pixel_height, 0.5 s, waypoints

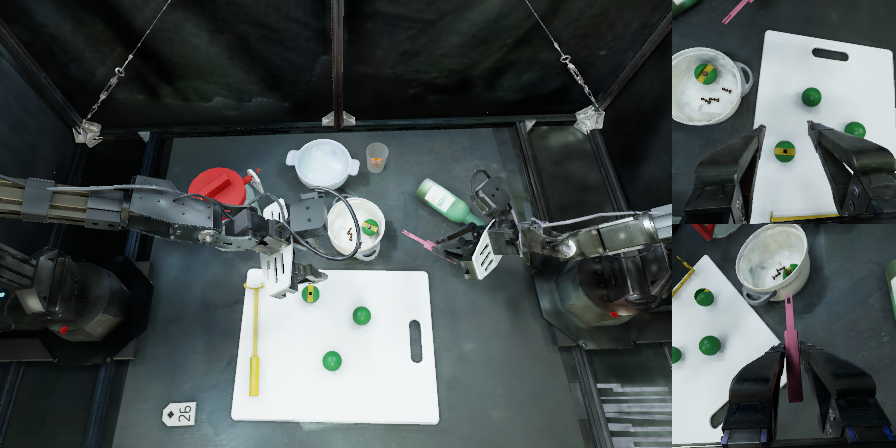R 181 715 303, -74 62 28, 58 36 73, 13. L -34 668 252, 65 76 1, 13 -9 -99, 38. Camera 811, -1 90 44, 100 1 0

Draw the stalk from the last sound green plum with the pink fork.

R454264057518510491487 L293230179497487518499
